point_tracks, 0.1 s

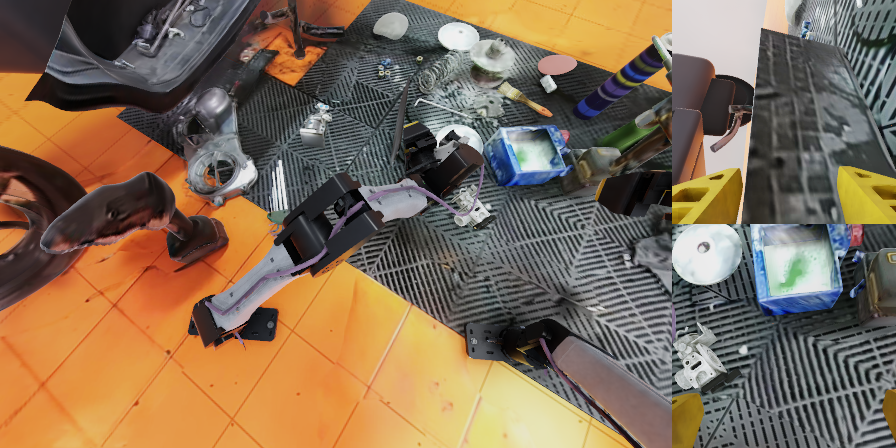R 485 -56 358, 4 -33 94, 100 3 -3, 93. L 188 -227 575, -22 -87 45, 29 38 88, 49. Camera 574, -3 -30 -95
0: (772.8, 209.5, 0.245)
1: (601.3, 188.2, 0.360)
2: (674.7, 189.9, 0.356)
10: (427.5, 171.4, 0.521)
11: (408.9, 145.1, 0.605)
12: (408.7, 125.7, 0.545)

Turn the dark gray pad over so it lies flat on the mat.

0: (772.8, 209.3, 0.245)
1: (601.1, 188.2, 0.360)
2: (674.7, 190.0, 0.356)
10: (430.9, 159.4, 0.485)
11: (414.5, 137.1, 0.579)
12: (407.4, 113.8, 0.517)
